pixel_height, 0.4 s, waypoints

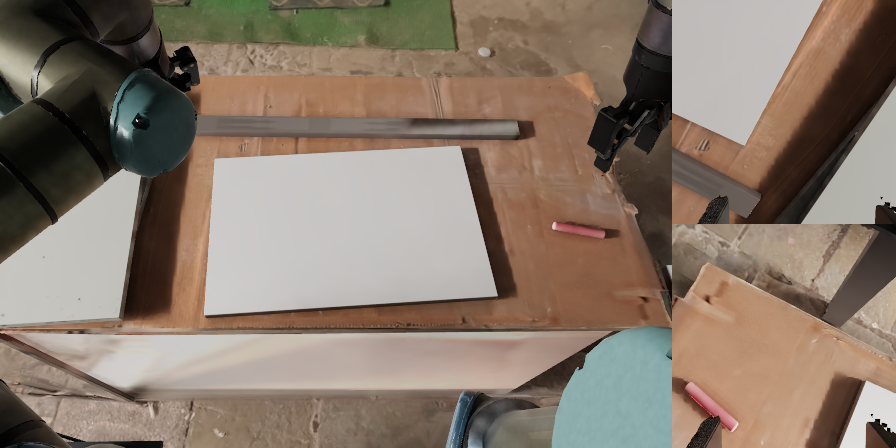R 403 531 413, 10 98 -19, -88 0 -47, 74. L -263 532 498, -16 95 27, -86 0 -51, 75. Camera 859, 0 87 49, 100 -1 0

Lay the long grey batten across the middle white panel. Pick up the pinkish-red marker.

R618158318497495498500 L255098250489451490500
